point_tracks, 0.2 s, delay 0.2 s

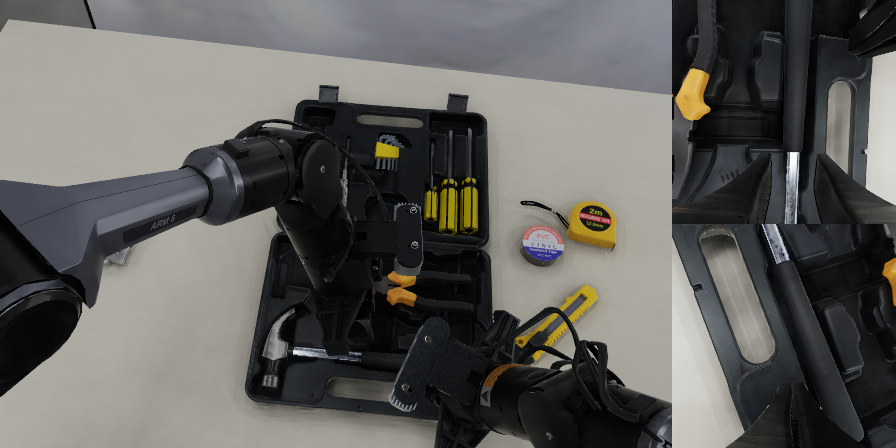R 108 168 663, -27 15 95, 47 -84 27, 0. L 28 102 676, 29 69 66, -8 71 -70, 23. Camera 715, 0 -53 -85
0: (499.9, 398.2, 0.549)
1: (435.9, 394.6, 0.661)
2: (444.1, 377.1, 0.666)
10: (328.5, 244.7, 0.597)
11: (361.6, 337.6, 0.661)
12: (363.8, 304.4, 0.691)

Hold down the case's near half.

0: (500.0, 398.1, 0.549)
1: (435.8, 394.5, 0.660)
2: (444.1, 377.0, 0.666)
10: (345.6, 258.8, 0.608)
11: (375.9, 352.3, 0.668)
12: (379.2, 319.9, 0.699)
